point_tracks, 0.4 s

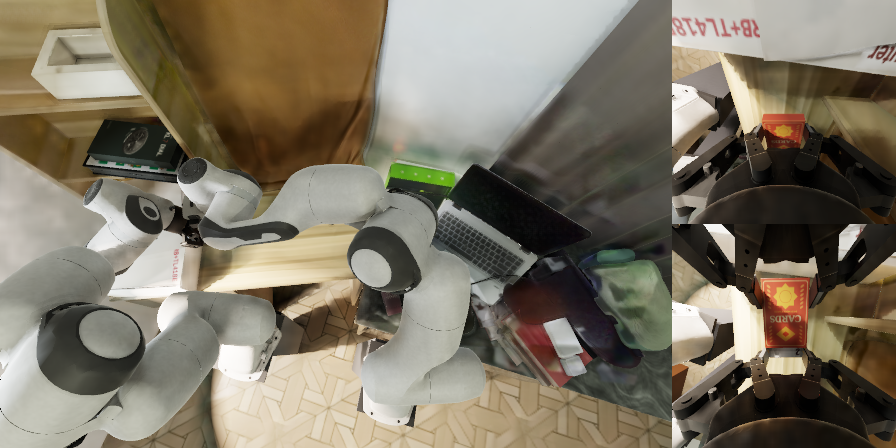R -316 10 963, -1 38 92, -15 -91 38, 52. L -399 21 956, 42 28 86, -16 -91 38, 60. Camera 1055, 1 -39 -92
0: (223.3, 211.1, 0.852)
1: (236.0, 237.9, 0.950)
2: (235.4, 216.9, 0.977)
10: (175.1, 219.5, 0.852)
11: (208.4, 219.2, 0.971)
12: (208.6, 242.8, 0.941)

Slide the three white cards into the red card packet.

0: (223.4, 211.2, 0.852)
1: (236.3, 240.0, 0.947)
2: (235.5, 215.1, 0.979)
10: (174.9, 219.5, 0.852)
11: (208.3, 223.3, 0.966)
12: (208.5, 238.6, 0.946)
